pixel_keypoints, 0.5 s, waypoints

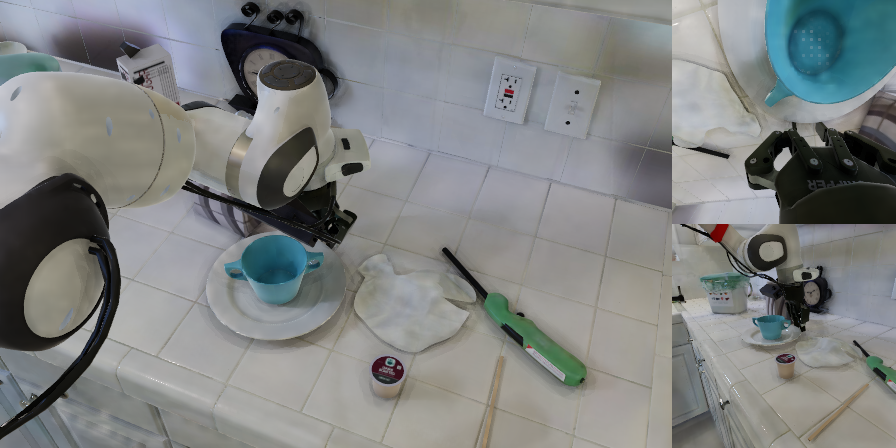R -25 20 1074, 9 58 81, -83 -41 39, 41. Camera 801, 0 -70 -71

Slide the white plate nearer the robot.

R451491453477572458447548457
